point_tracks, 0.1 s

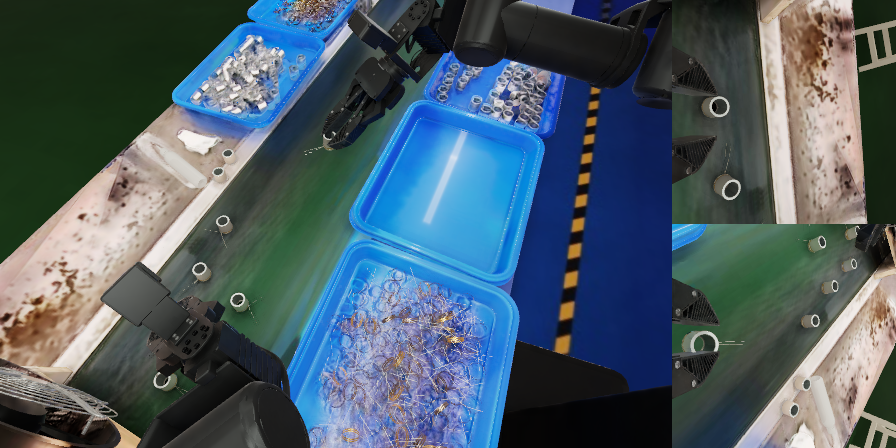R -10 -170 686, -65 63 43, -43 -77 47, 25. L -244 145 531, -61 3 80, 55 -71 44, 39. Camera 596, 0 -52 -85
0: (373.9, 86.6, 0.634)
1: (335.7, 143.7, 0.675)
2: (325.9, 128.5, 0.696)
10: (196.0, 339.7, 0.436)
11: (186.9, 305.0, 0.544)
12: (157.5, 337.7, 0.519)

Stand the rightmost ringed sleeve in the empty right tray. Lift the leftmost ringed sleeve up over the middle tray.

0: (391.6, 81.4, 0.647)
1: (353.8, 137.5, 0.690)
2: (345.2, 126.5, 0.705)
10: (196.2, 342.8, 0.442)
11: (185.9, 309.9, 0.550)
12: (157.6, 344.5, 0.523)
